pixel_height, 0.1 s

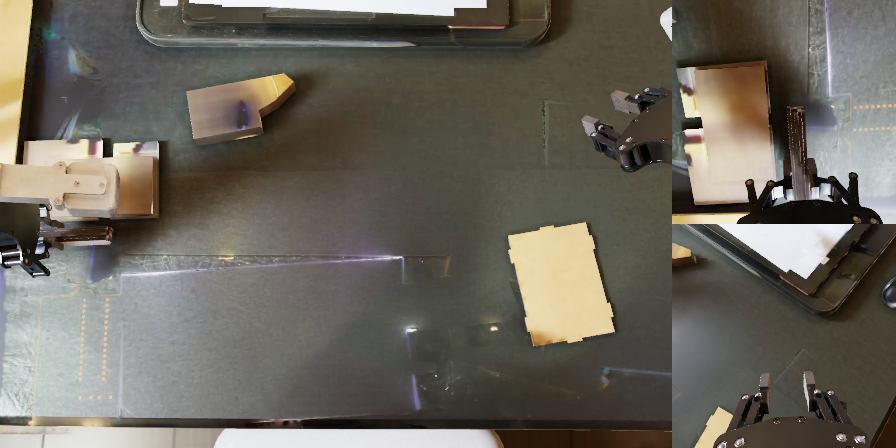R 245 712 300, -46 70 54, 77 1 64, 32. L -313 819 215, 21 98 1, 4 0 -100, 14. Camera 856, -2 96 27, 100 2 0

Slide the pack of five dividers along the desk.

R613116144500500500501 L050236030500500500486
